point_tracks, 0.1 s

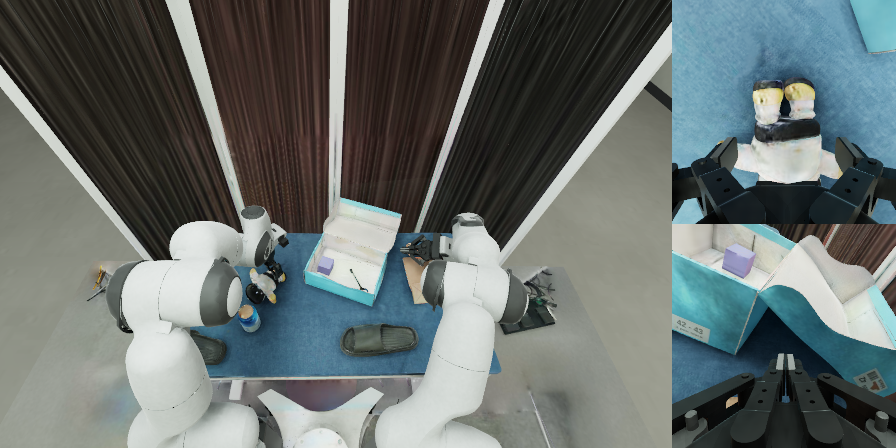R 279 106 1283, -84 4 54, 15 -94 29, 1. L -252 173 1196, -2 64 77, 75 52 -41, 85. Camera 1136, 2 -63 -78
0: (435.4, 250.6, 1.218)
1: (405.1, 252.9, 1.279)
2: (405.6, 247.7, 1.286)
10: (263.9, 251.9, 1.103)
11: (278.3, 278.3, 1.174)
12: (259.6, 262.1, 1.217)

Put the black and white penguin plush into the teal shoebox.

0: (435.4, 250.6, 1.217)
1: (405.1, 252.8, 1.279)
2: (405.6, 247.9, 1.285)
10: (264.1, 251.8, 1.106)
11: (278.4, 278.1, 1.177)
12: (259.9, 262.0, 1.220)
